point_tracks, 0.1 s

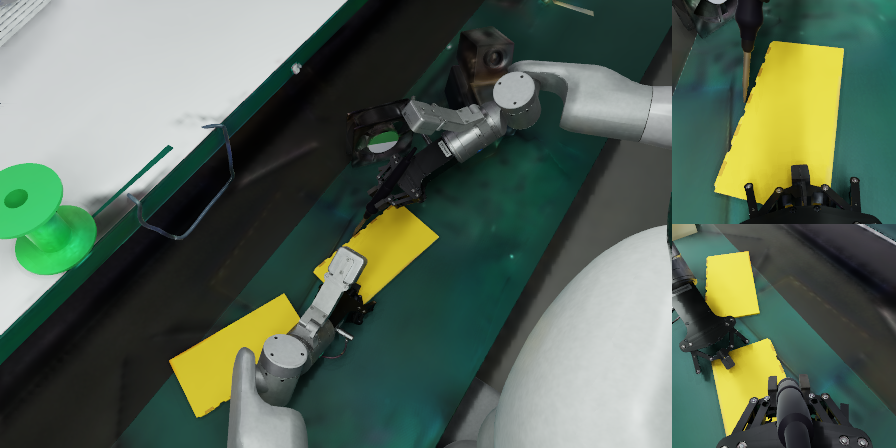R 74 -46 871, -79 54 27, -40 -80 44, 20. L 31 114 910, 42 -33 85, 85 46 -25, 0. Camera 867, 0 -49 -87
0: (442.3, 154.2, 0.838)
1: (386.1, 206.0, 0.862)
2: (375.4, 187.0, 0.880)
10: (323.3, 323.7, 0.809)
11: (359.0, 292.8, 0.908)
12: (349.0, 287.1, 0.913)

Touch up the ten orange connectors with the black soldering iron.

0: (447.2, 151.9, 0.846)
1: (388.8, 198.6, 0.875)
2: (383.5, 189.3, 0.884)
10: (323.4, 324.8, 0.810)
11: (359.0, 294.2, 0.910)
12: (349.0, 288.5, 0.915)
